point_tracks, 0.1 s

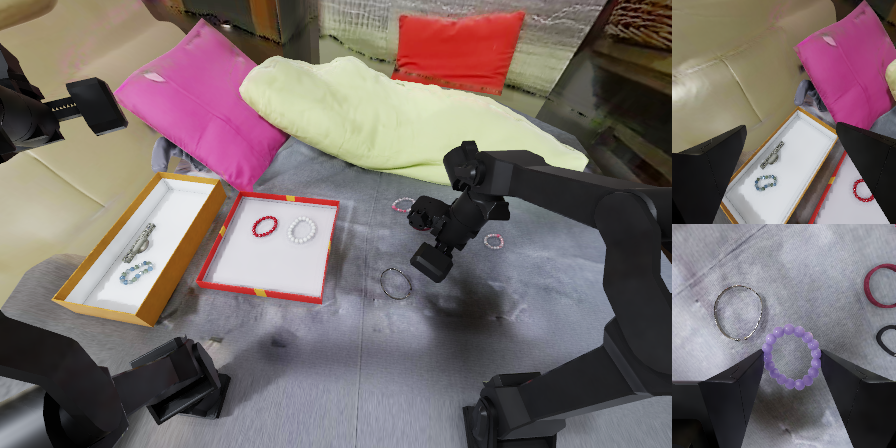R 200 63 584, -13 55 82, 62 -60 50, 48. L -398 -133 410, -42 -17 89, 85 -41 32, 86. Camera 570, 0 -62 -79
0: (462.6, 222.3, 0.485)
1: (425.8, 266.1, 0.567)
2: (440.8, 244.5, 0.600)
10: (8.4, 118.3, 0.303)
11: (100.0, 120.6, 0.427)
12: (14.5, 143.5, 0.393)

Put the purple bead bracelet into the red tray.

0: (423.4, 217.0, 0.477)
1: (391.9, 260.1, 0.562)
2: (409.1, 240.8, 0.592)
10: (8.4, 118.3, 0.303)
11: (100.0, 120.5, 0.427)
12: (14.3, 143.4, 0.393)
